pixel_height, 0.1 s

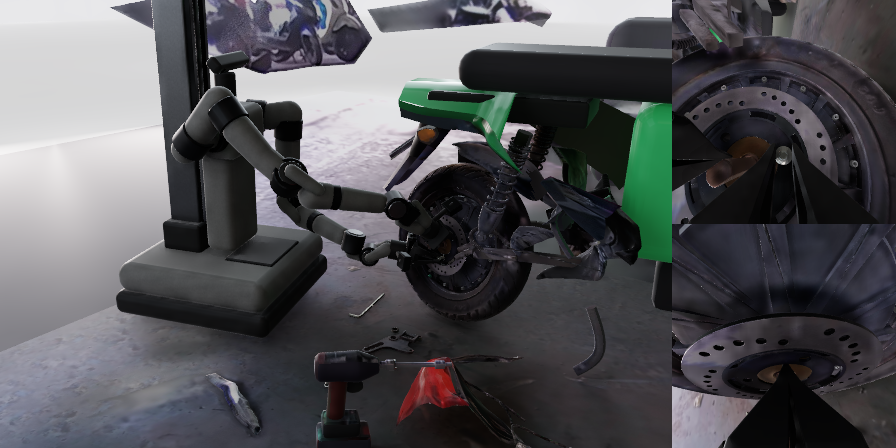R 311 688 1769, 57 52 64, 50 40 -77, 0. L 286 746 1758, 98 16 -13, -17 98 -6, 15. Camera 956, 0 34 94, 100 0 0

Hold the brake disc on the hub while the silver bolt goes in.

R446236273501500498500 L436259208500501500496
